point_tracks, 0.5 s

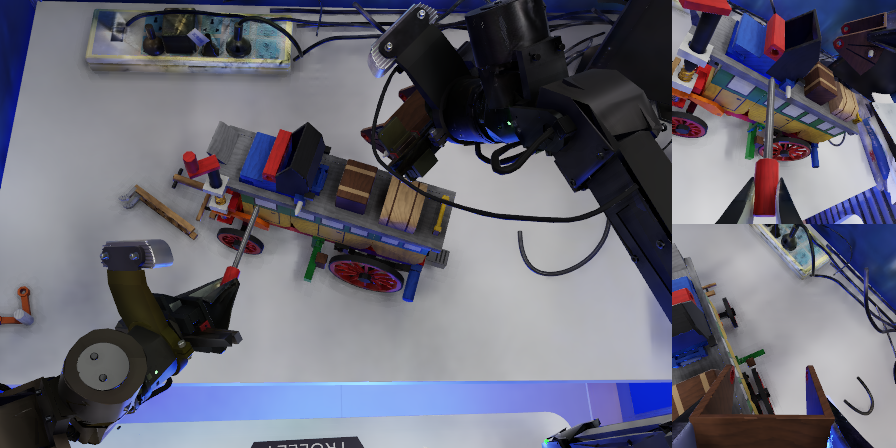R 74 -118 688, -47 -15 87, 66 -71 24, 70. L -114 66 674, 52 -51 69, 79 -2 -61, 14. Camera 856, 6 -38 -92
0: (483.4, 111.9, 0.584)
1: (379.1, 140.4, 0.677)
2: (433.9, 83.1, 0.699)
10: (139.6, 365.1, 0.591)
11: (236.2, 289.0, 0.663)
12: (213.1, 287.6, 0.684)

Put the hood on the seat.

0: (449.7, 111.0, 0.551)
1: (353.8, 146.2, 0.644)
2: (376.0, 106.7, 0.658)
10: (139.5, 365.0, 0.591)
11: (231.2, 288.6, 0.667)
12: (217.8, 287.8, 0.680)
